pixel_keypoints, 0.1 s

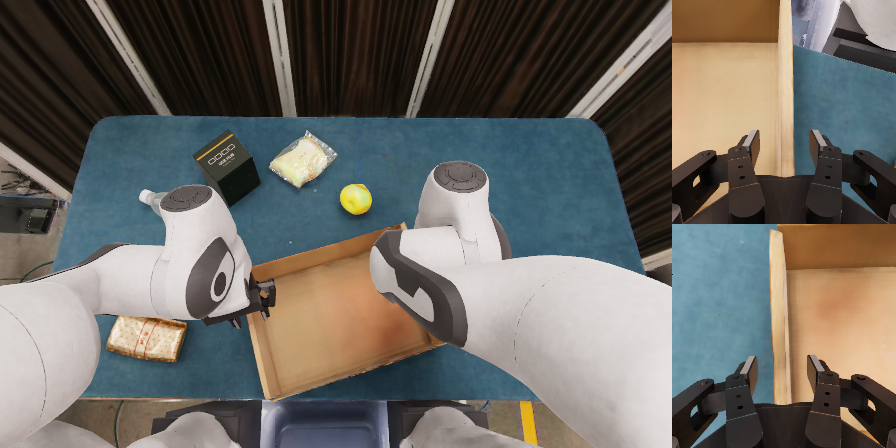R 182 113 791, 5 54 84, -95 28 -12, 45. L -169 183 763, 10 67 74, -96 27 -11, 45. Camera 885, 1 -36 -93

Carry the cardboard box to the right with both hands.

R597542510603576509572591509 L398588509398646508433631508
